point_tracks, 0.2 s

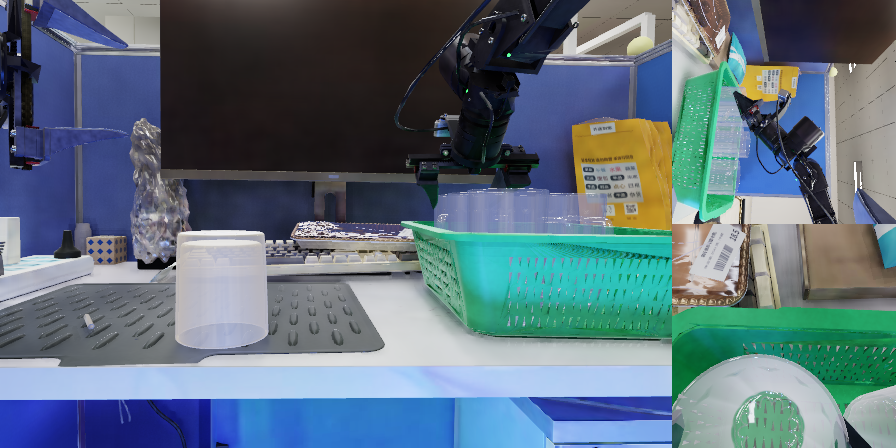R 180 -30 605, 2 68 73, 100 1 -3, 75. L -218 -133 415, 75 -1 67, 1 -100 -2, 88. Camera 119, 1 -100 -4
0: (480.6, 133.1, 0.517)
1: (427.8, 202.8, 0.607)
2: (494.5, 203.3, 0.603)
10: (-49.6, 57.5, 0.335)
11: (115.3, 33.7, 0.414)
12: (115.5, 143.6, 0.416)

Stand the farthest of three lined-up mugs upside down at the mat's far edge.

0: (481.2, 124.0, 0.515)
1: (434.5, 195.3, 0.605)
2: (488.6, 195.7, 0.602)
10: (-34.9, 57.9, 0.338)
11: (125.7, 34.5, 0.417)
12: (125.9, 143.4, 0.420)
